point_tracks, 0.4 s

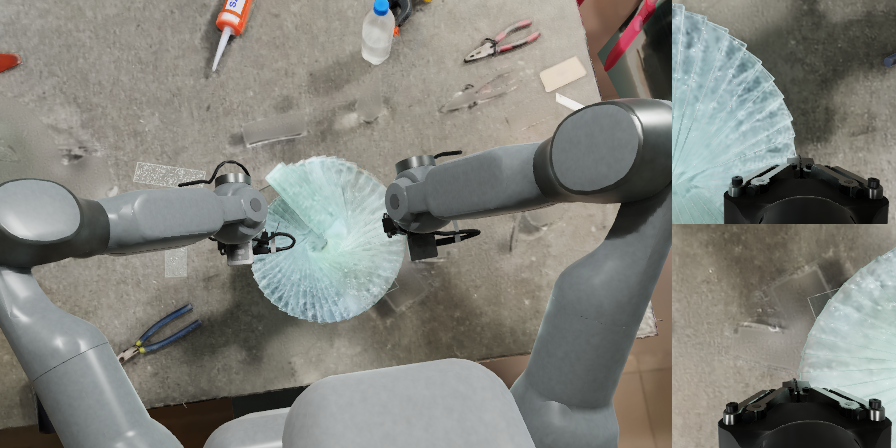R 131 10 1217, 4 15 99, -98 20 2, 0. L -173 64 1288, -4 31 95, -99 11 -7, 0. Camera 1313, 0 -23 -97
0: (410.4, 219.6, 1.099)
1: (411.3, 228.5, 1.217)
2: (400.8, 230.6, 1.217)
10: (242.2, 238.5, 1.175)
11: (243.2, 257.0, 1.288)
12: (253.3, 255.8, 1.289)

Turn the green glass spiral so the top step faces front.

0: (403.8, 201.5, 1.104)
1: (401.9, 208.8, 1.224)
2: (391.9, 212.6, 1.223)
10: (246.2, 256.0, 1.169)
11: (248.7, 275.8, 1.280)
12: (258.6, 272.9, 1.282)
